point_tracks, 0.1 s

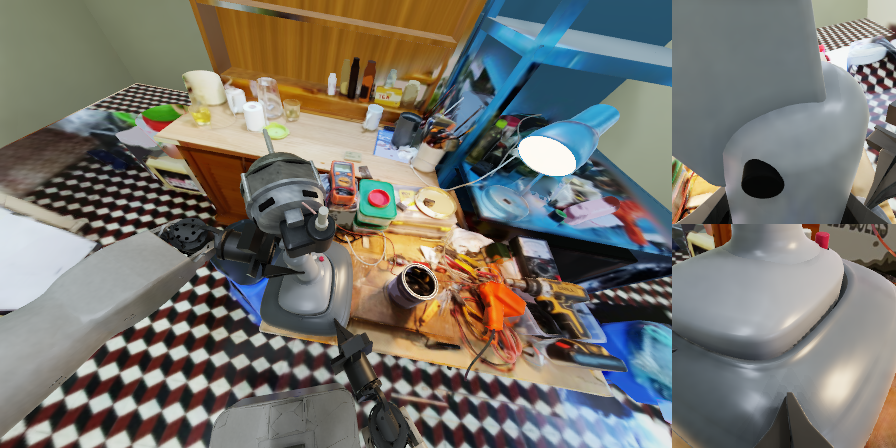R 1 262 494, -45 -55 70, 89 -34 30, 0. L -72 75 395, 96 23 14, -16 90 -40, 48. Base. Camera 615, 10 -57 -81
0: (361.0, 374.4, 0.410)
1: (332.9, 325.4, 0.491)
2: (339.7, 321.6, 0.497)
10: (243.0, 247.4, 0.378)
11: (298.0, 276.2, 0.381)
12: (305.6, 244.3, 0.409)
base: (0.000, 0.000, 0.000)

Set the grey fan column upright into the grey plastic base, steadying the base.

0: (360.4, 377.1, 0.414)
1: (332.7, 329.0, 0.498)
2: (339.4, 325.2, 0.505)
10: (243.9, 248.7, 0.381)
11: (300.9, 267.0, 0.394)
12: (303.7, 255.1, 0.404)
